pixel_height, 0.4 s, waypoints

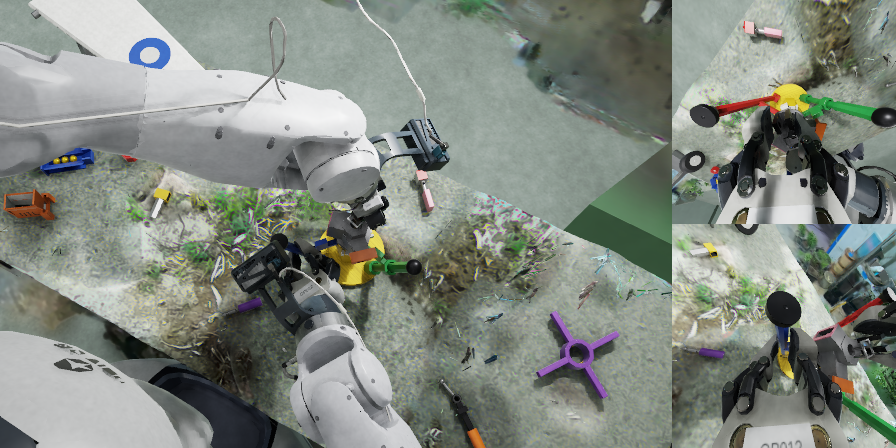R -52 851 269, -25 46 85, 81 -39 44, 13. L 52 815 325, 25 96 11, 39 0 -92, 28. Camera 956, 0 94 34, 100 0 0

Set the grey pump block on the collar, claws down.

R300252105500500499487 L374211138500517500472
